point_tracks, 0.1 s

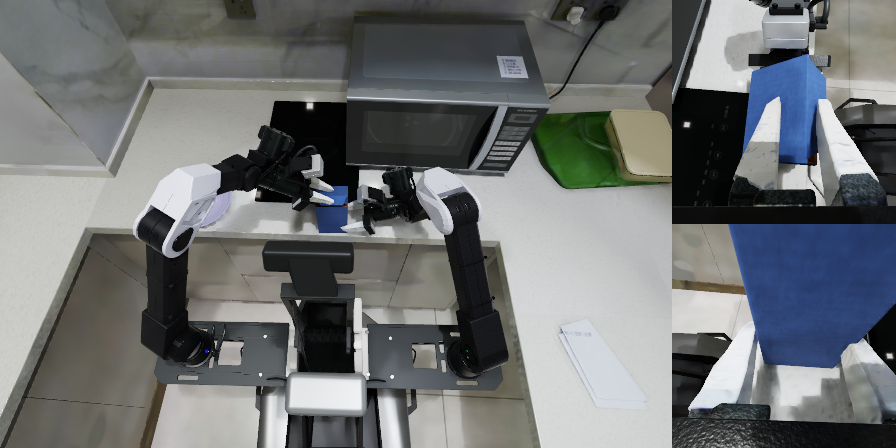R 25 -19 989, -93 18 32, 0 -87 49, 61. L -24 -70 863, 83 25 51, 1 90 -44, 27. Camera 888, -2 -49 -87
0: (387.2, 208.9, 0.950)
1: (345.2, 230.0, 0.969)
2: (344.9, 204.9, 1.009)
10: (281.5, 179.9, 0.803)
11: (326.2, 203.5, 0.853)
12: (326.4, 187.0, 0.874)

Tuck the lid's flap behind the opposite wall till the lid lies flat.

0: (387.2, 209.1, 0.950)
1: (345.1, 228.3, 0.971)
2: (344.8, 206.5, 1.005)
10: (281.4, 182.3, 0.803)
11: (326.2, 203.7, 0.857)
12: (326.3, 187.1, 0.874)
